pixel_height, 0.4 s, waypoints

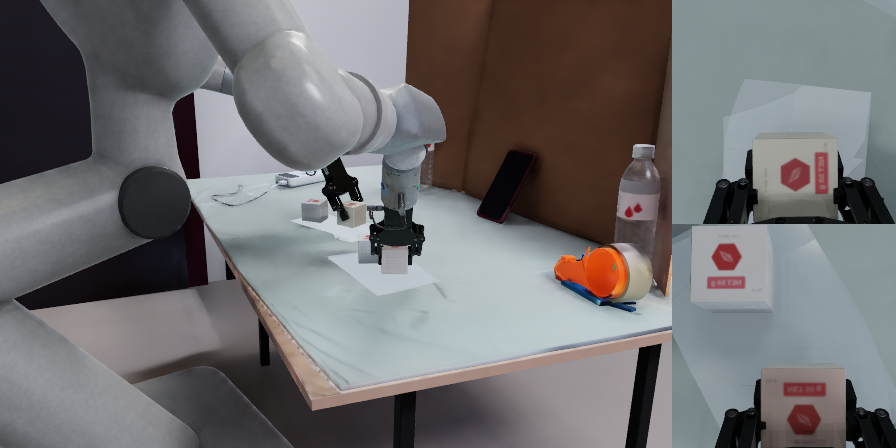R 99 373 1067, 2 86 50, 100 0 -5, 41. L 30 369 1337, 39 87 -31, -64 1 -77, 38. Camera 416, 0 29 96, 100 0 0

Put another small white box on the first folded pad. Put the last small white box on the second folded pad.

R396258038499501500489 L351214040500500500494
